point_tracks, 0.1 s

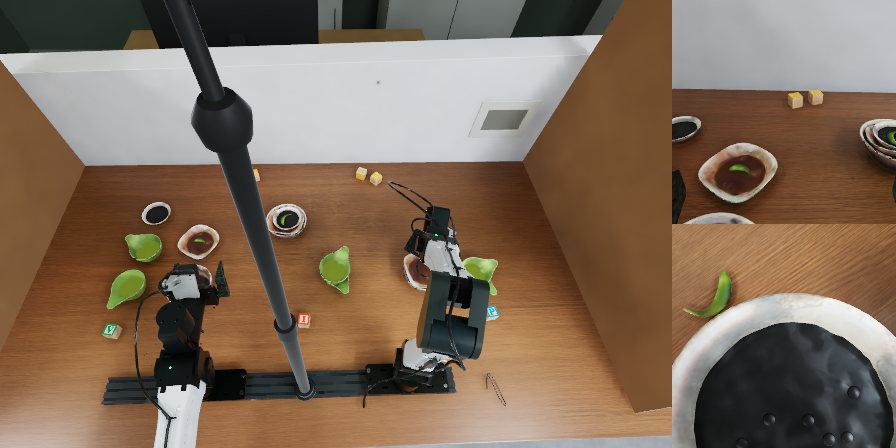R 273 83 1036, 25 13 96, 81 50 -29, 89. L -334 106 889, -7 -78 62, 100 -6 3, 101. Camera 995, 2 -56 -83
0: (431.8, 250.4, 0.921)
1: (415.1, 243.2, 1.052)
2: (449.1, 263.3, 1.021)
10: (190.6, 313.2, 0.815)
11: (224.4, 265.7, 0.891)
12: (174.5, 268.8, 0.887)

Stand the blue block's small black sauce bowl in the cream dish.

0: (428.0, 258.7, 0.903)
1: (415.1, 250.6, 1.031)
2: (445.1, 269.7, 1.002)
10: (190.6, 313.2, 0.815)
11: (224.4, 265.7, 0.891)
12: (174.5, 268.7, 0.887)
